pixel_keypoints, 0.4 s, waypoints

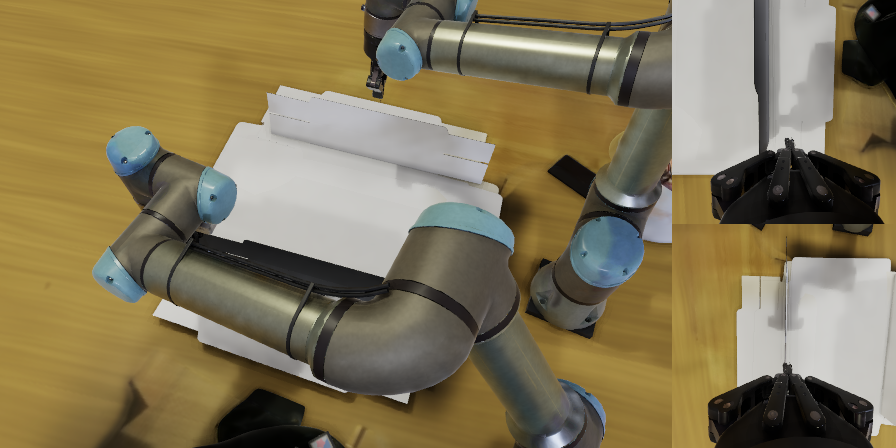R 90 -283 1168, -1 53 85, -30 81 -51, 0. L -272 59 1053, 8 55 83, -31 81 -51, 0. Camera 1070, 0 -53 -85

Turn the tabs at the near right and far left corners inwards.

R606265539596322536594331536 L341494500359552500363539500
